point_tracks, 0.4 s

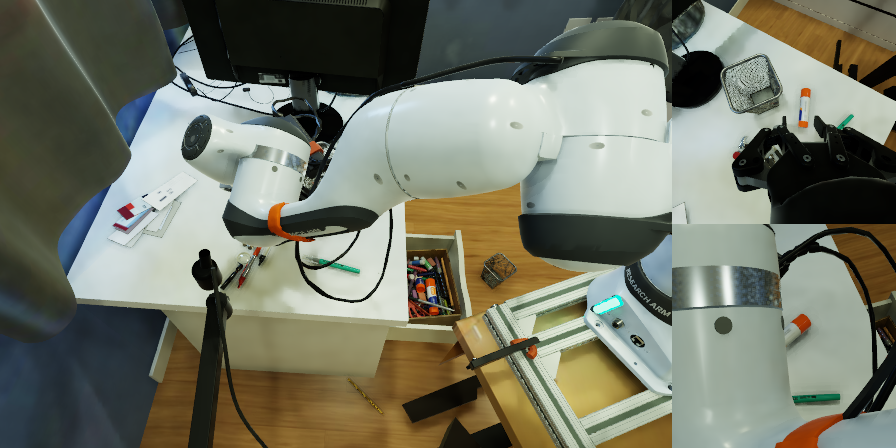R -48 -47 874, 44 21 87, 51 74 -44, 53. Camera 800, 0 -57 -83
0: (282.6, 185.8, 0.770)
1: (305.6, 190.3, 0.890)
2: (322.0, 214.6, 0.859)

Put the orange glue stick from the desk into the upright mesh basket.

0: (281.1, 195.2, 0.785)
1: (306.1, 202.8, 0.904)
2: (319.5, 227.4, 0.868)
